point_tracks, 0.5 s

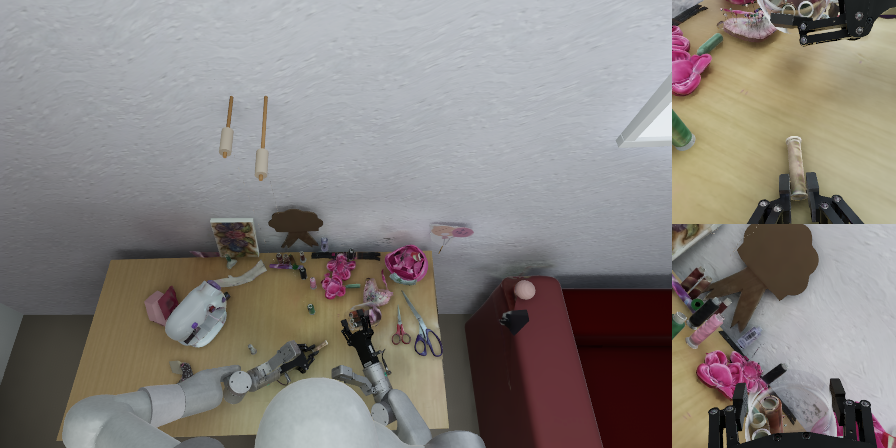R 49 276 1211, -37 -85 38, 60 -53 -60, 66. L -71 384 1269, 75 -20 64, 54 74 -41, 13. Camera 1314, -1 -48 -88
0: (369.6, 360.2, 1.165)
1: (343.9, 325.5, 1.237)
2: (362.4, 313.8, 1.185)
10: (279.6, 367.4, 1.193)
11: (315.5, 355.7, 1.263)
12: (309.8, 346.3, 1.276)

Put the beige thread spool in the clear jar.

0: (369.6, 360.2, 1.165)
1: (346.1, 324.1, 1.230)
2: (360.0, 315.3, 1.191)
10: (284.2, 355.4, 1.123)
11: (317.4, 346.0, 1.208)
12: (313.9, 340.0, 1.216)
